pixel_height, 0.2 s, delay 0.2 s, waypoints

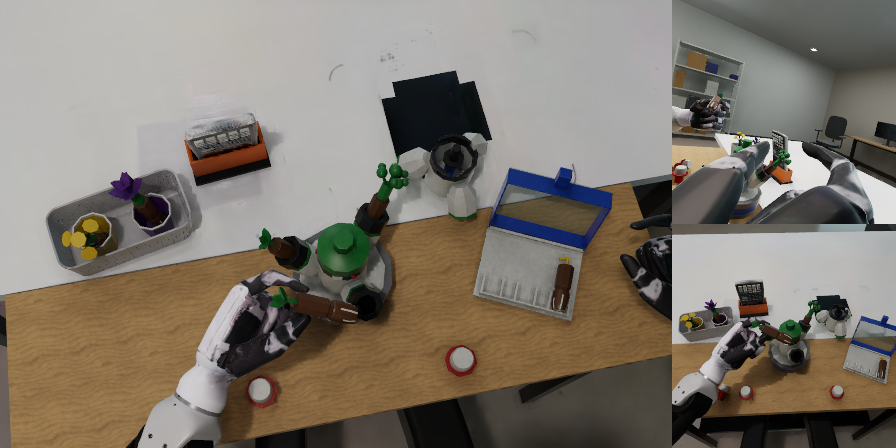R 313 753 256, -91 -30 28, 35 -23 91, 29, tips 1 94 168, 0 142 179, -12 94 122, -29 102 125, -46 105 121. L -35 747 190, 89 -46 3, -8 -10 99, 21, tips -2 108 157, -3 155 161, 11 110 106, 31 106 108, 49 108 108. Camera 1005, 0 94 35, 100 0 0

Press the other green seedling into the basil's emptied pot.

R634244252500499500505t500501500i500500500 L304328232516496533479t500500500r500500500
